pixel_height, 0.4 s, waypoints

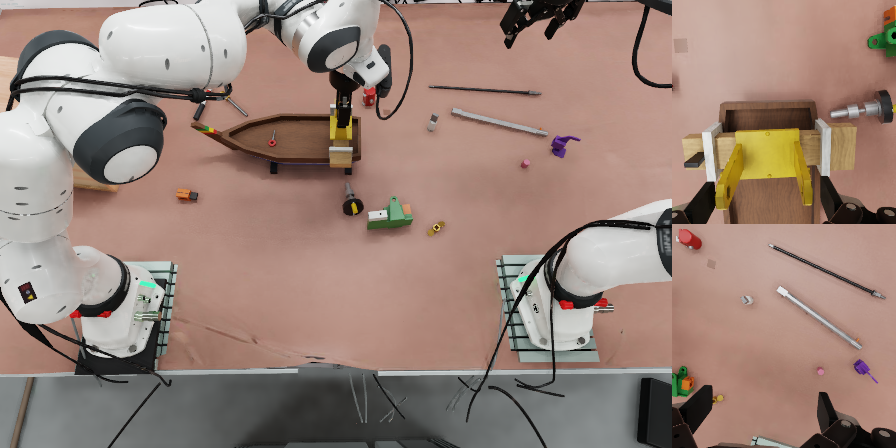R 396 644 666, 1 100 -1, 97 0 26, 88. L 12 838 636, -7 100 -1, -1 -1 -100, 87. Camera 1027, 0 93 37, 100 0 0

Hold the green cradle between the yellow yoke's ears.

R527042383500500500501 L341110197500501500499
